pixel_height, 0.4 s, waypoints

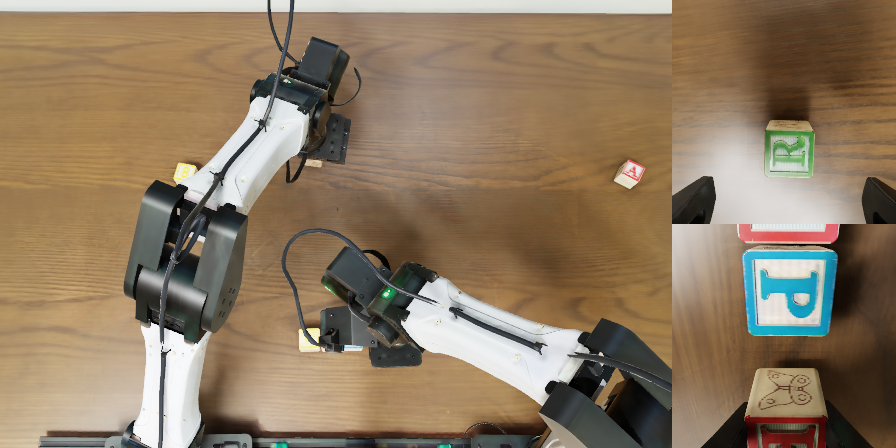R 79 879 130, 2 100 -1, -2 1 100, 30. L -38 851 425, 3 96 28, 99 1 -13, 69. Camera 920, 0 95 33, 100 0 0

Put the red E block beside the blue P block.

R379337036500500500490 L313146050500503500501
